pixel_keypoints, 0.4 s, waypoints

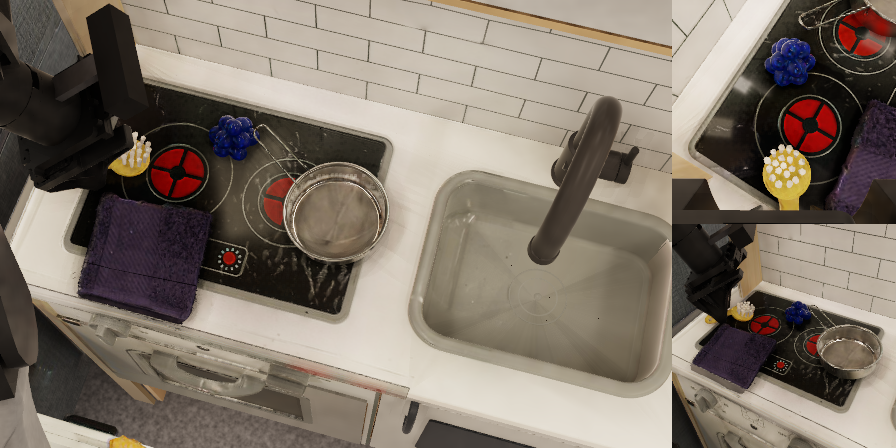R -237 -58 910, 46 22 86, 26 89 -36, 41. Camera 916, 0 -36 -93

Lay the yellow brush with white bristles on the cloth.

R160354502250373501260449502
